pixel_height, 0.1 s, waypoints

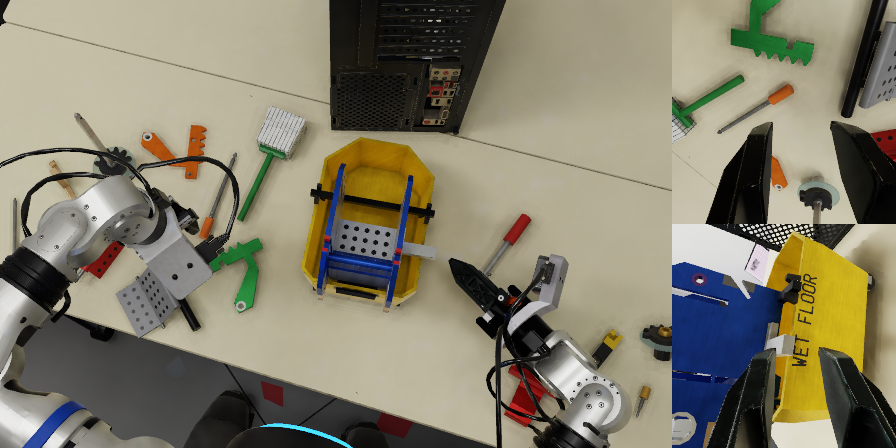R 149 829 227, -61 21 76, 41 91 7, 25. L -190 823 264, 15 98 15, -79 21 -57, 34. Camera 942, 0 95 32, 100 0 0

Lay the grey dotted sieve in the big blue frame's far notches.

R478268115501497481501 L150241089501503515499
